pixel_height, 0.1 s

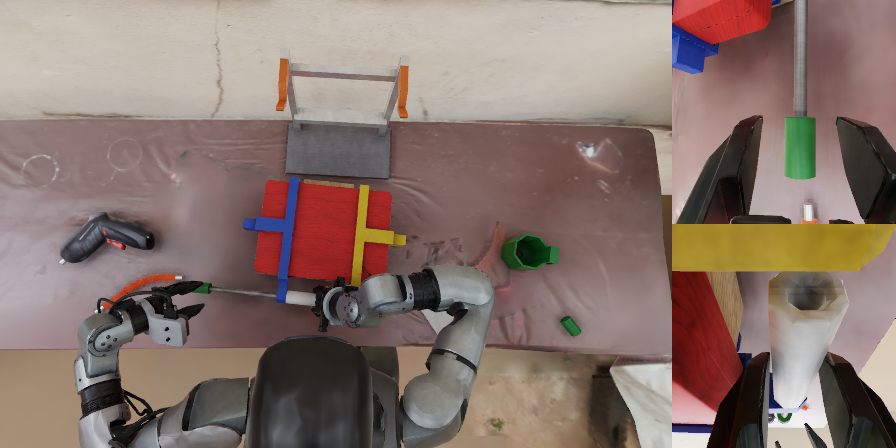R -27 776 -14, -47 88 8, -11 3 -99, 24. L -249 762 -7, 65 68 33, -7 49 -87, 42. Camera 860, 2 98 17, 100 -2 0

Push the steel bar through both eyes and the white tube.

R314300084500500500476 L191296093500498505501
